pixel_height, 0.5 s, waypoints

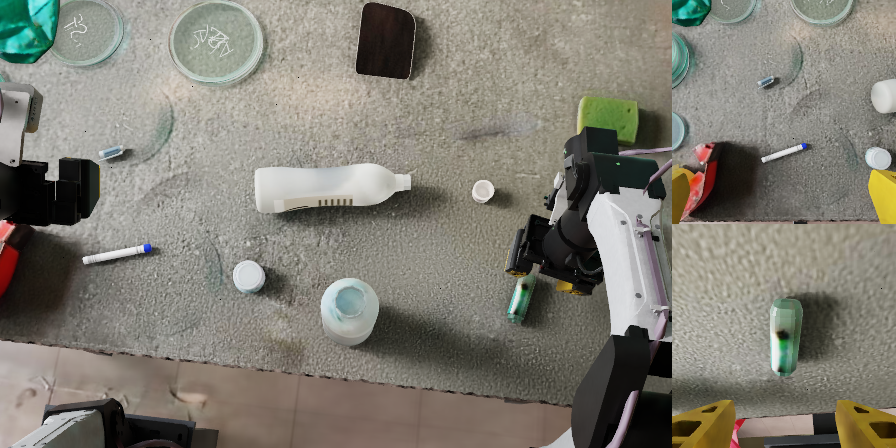R 275 960 197, -11 97 -21, 95 4 -32, 50. L -320 731 263, 4 86 51, 99 1 -10, 94. Camera 1049, 0 96 27, 100 0 0

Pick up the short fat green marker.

R530289050496505498501
